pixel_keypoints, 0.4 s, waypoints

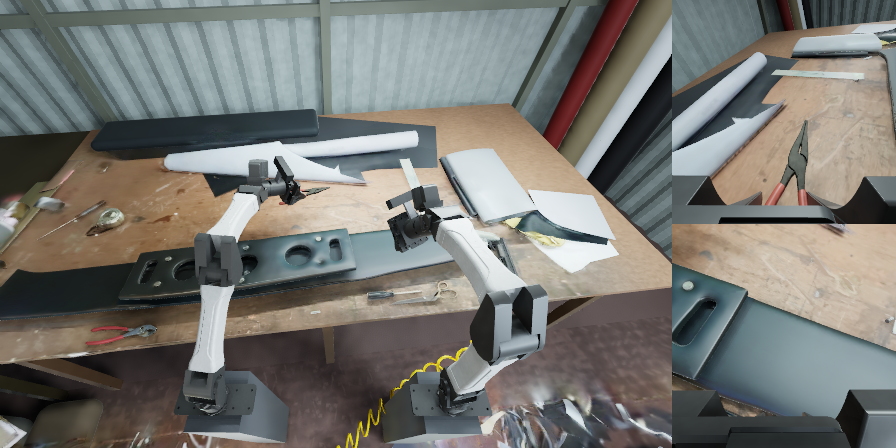R 204 67 853, -27 16 95, 87 -38 31, 38. L -134 -118 1045, 77 -19 61, 51 77 -39, 43. Camera 872, 0 -63 -77

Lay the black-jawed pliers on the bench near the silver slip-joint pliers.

R589527500558540498575526502 L436464513466461522463456506
